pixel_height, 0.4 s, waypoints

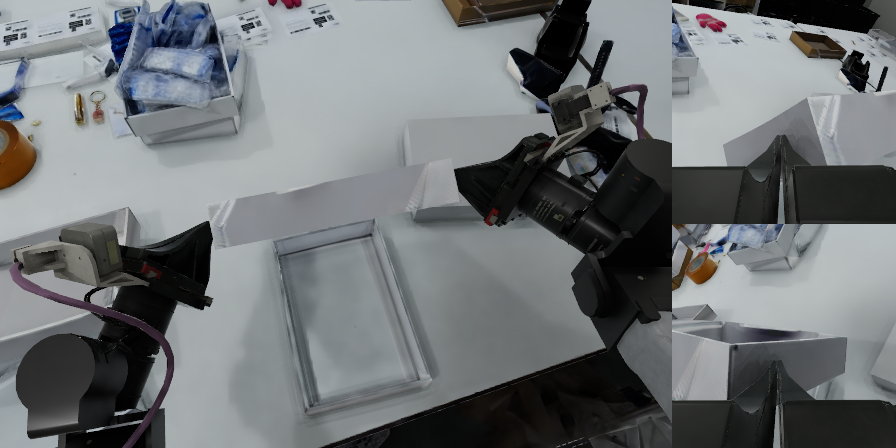R 150 437 312, -66 14 74, 70 47 54, 0. L -154 439 235, 26 -13 96, 89 -35 -29, 0. Camera 703, 0 88 48, 100 0 0

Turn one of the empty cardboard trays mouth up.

R441187264496485505500 L228243252498513499500
